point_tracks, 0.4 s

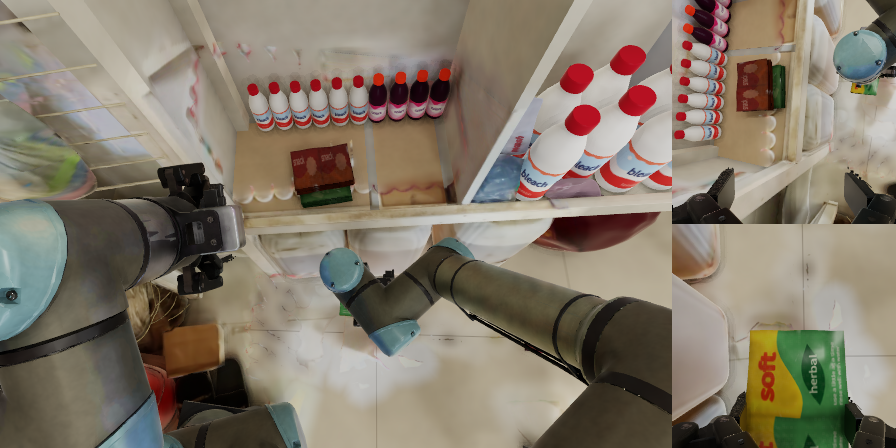R 74 187 929, 21 36 91, -5 93 -36, 71. L -155 -2 515, 13 -9 99, 14 99 7, 88. Camera 1241, -7 -36 -93
0: (358.7, 291.2, 0.820)
1: (366.9, 282.6, 0.946)
2: (366.2, 320.6, 0.913)
10: (170.5, 233.1, 0.396)
11: (226.5, 262.3, 0.519)
12: (213.6, 182.9, 0.511)

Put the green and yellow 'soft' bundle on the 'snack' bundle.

0: (344.7, 271.5, 0.726)
1: (355.2, 273.5, 0.844)
2: (355.4, 296.9, 0.826)
10: (170.5, 233.0, 0.396)
11: (226.4, 262.3, 0.519)
12: (213.6, 182.8, 0.511)
